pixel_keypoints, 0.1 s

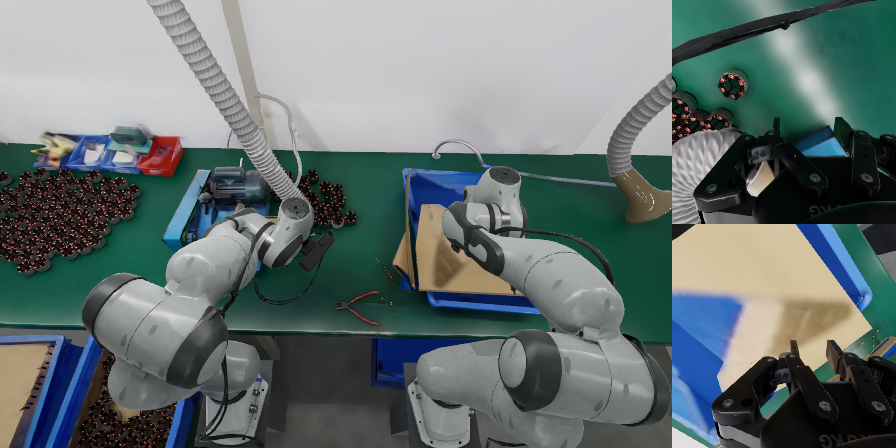R 382 65 1123, 0 52 85, -71 60 -37, 36. L -144 105 1190, -14 43 89, -58 70 -42, 63. Camera 1224, 0 -52 -85

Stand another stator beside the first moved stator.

R636501500628524499619539502 L433534481430572481445547479
